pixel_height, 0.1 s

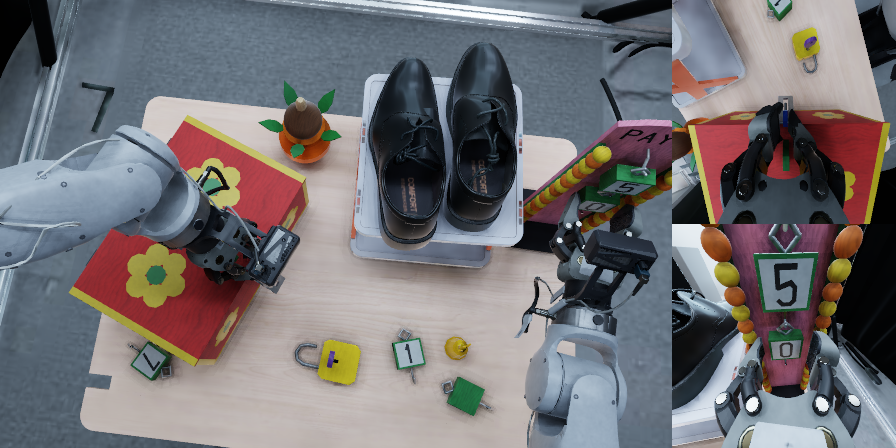R 353 707 203, 24 -1 97, 97 0 -24, 63. L -109 766 124, 47 84 -25, -48 1 -88, 6. Camera 943, 0 97 24, 100 0 0

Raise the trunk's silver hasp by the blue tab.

R600204236500500500501 L255269176491499483494
